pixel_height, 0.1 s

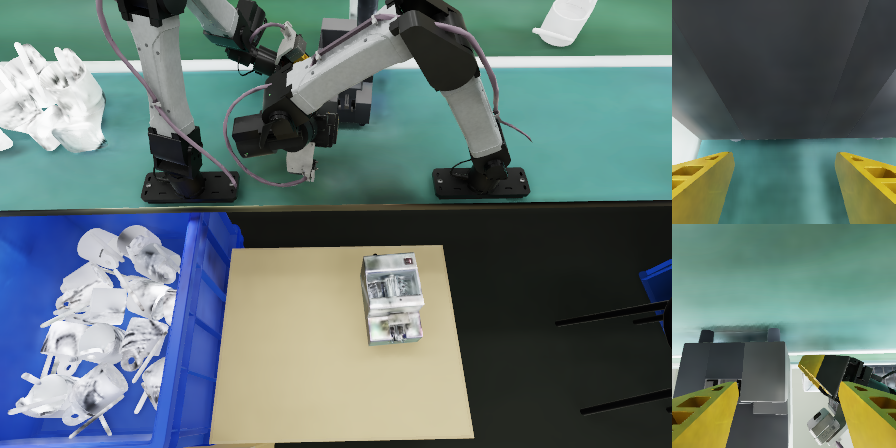R -53 618 565, 11 67 74, -99 1 14, 70. L -65 652 735, 89 44 -7, -9 1 -100, 69. Camera 691, 0 89 46, 100 0 0

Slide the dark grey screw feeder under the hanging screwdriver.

R310124073500500500501 L309080040500500500501
